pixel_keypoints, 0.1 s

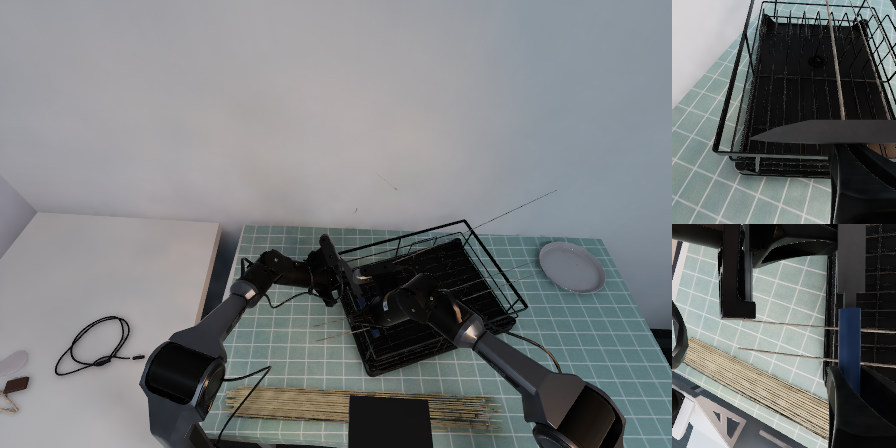R 75 206 764, -30 41 86, 92 -10 37, 15. L 20 139 847, 73 22 65, 33 72 -61, 3. Camera 925, 0 -63 -77

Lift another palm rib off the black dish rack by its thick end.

R554623508527642511535638503 L470576500509589503508581497
